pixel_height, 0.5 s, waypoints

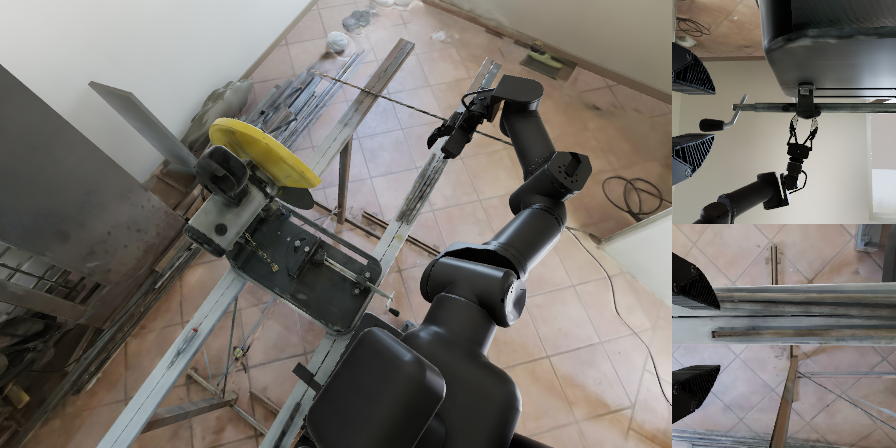R 331 970 636, -17 98 10, -84 -20 50, 49. L 103 921 71, 52 9 85, 5 -100 8, 36. Camera 1025, 0 93 36, 100 0 0

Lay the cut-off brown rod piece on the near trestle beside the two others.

R440145080500499500501 L377331104501500500501
